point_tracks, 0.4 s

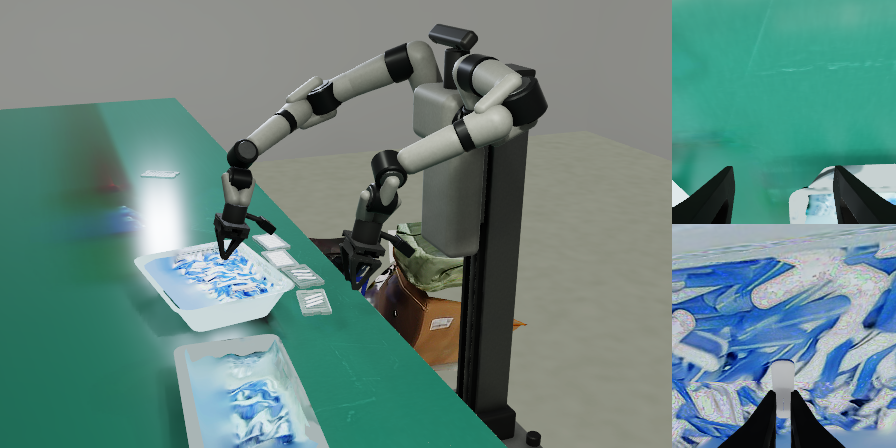R -275 76 1976, -25 94 24, 37 32 -87, 7. L 36 117 1659, -25 93 26, 26 32 -91, 47. Camera 839, 0 -94 -34
0: (235.6, 209.0, 1.948)
1: (223.4, 252.8, 1.988)
2: (226.1, 256.6, 1.965)
10: (367.9, 226.2, 1.628)
11: (357.7, 286.4, 1.628)
12: (348.7, 274.0, 1.689)

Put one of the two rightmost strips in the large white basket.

0: (235.3, 210.0, 1.947)
1: (223.3, 254.2, 1.985)
2: (225.5, 257.4, 1.965)
10: (368.5, 226.3, 1.626)
11: (358.5, 286.7, 1.625)
12: (349.2, 274.3, 1.687)
